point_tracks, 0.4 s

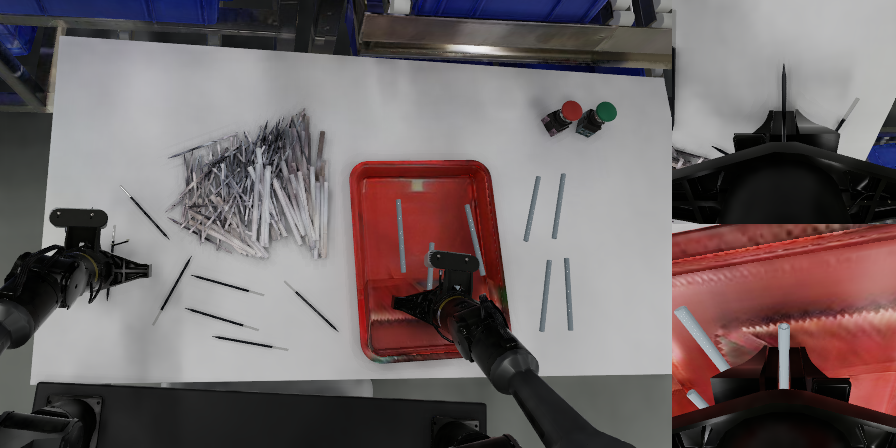R 164 131 869, -9 -3 100, -99 -12 -10, 8. L -368 68 811, -13 1 99, -99 -3 -13, 3. Camera 863, 14 -22 -97
0: (453.3, 313.9, 0.749)
1: (438.4, 300.5, 0.870)
2: (422.8, 298.7, 0.867)
10: (80.0, 273.1, 0.692)
11: (100.9, 266.2, 0.809)
12: (115.5, 266.5, 0.812)

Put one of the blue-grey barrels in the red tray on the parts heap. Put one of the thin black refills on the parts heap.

0: (444.3, 276.8, 0.707)
1: (426.8, 266.9, 0.827)
2: (415.0, 265.4, 0.825)
10: (79.9, 239.1, 0.656)
11: (102.8, 237.1, 0.773)
12: (116.3, 237.4, 0.776)
